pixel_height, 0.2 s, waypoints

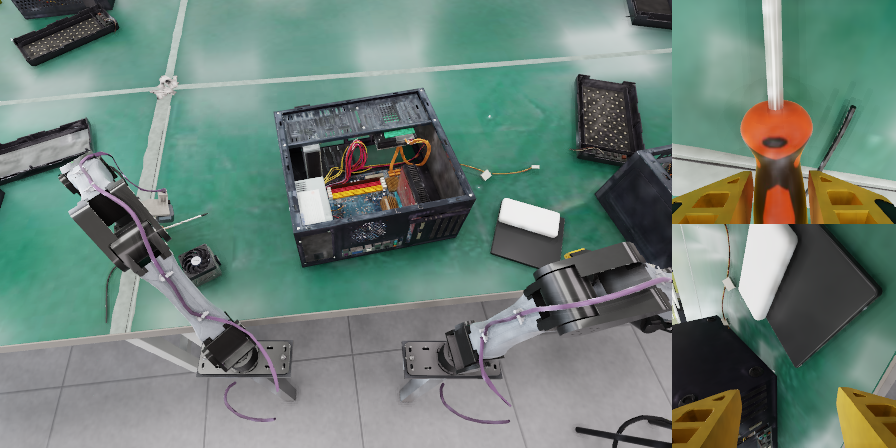R 490 767 330, -22 59 78, 15 81 -57, 48. L -508 827 456, 6 99 -9, 39 -11 -91, 25. Camera 876, -2 86 51, 100 3 0

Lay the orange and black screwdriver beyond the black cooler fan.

R570268109500500500501 L156226067510511505475
